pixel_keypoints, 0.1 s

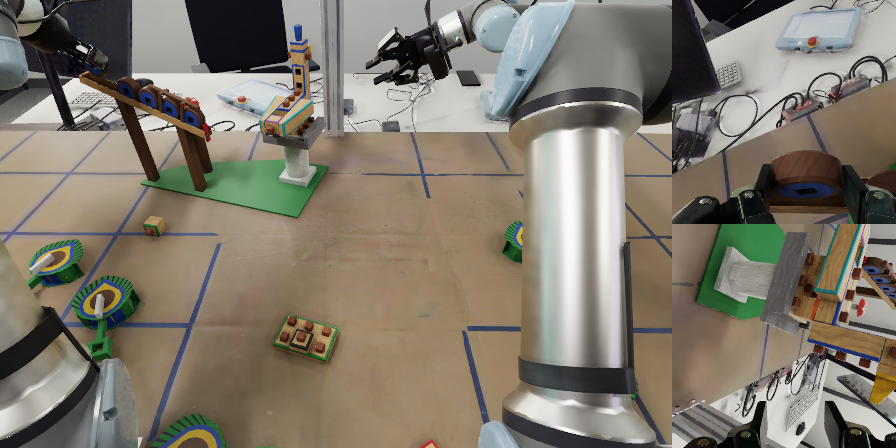R 92 -366 914, -86 30 41, -50 -52 -69, 43. L -520 -348 809, 3 1 100, 91 40 -3, 51. Camera 587, -1 -75 -67

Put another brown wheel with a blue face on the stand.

R585239500544292503531257497 L216222509266267508253259507
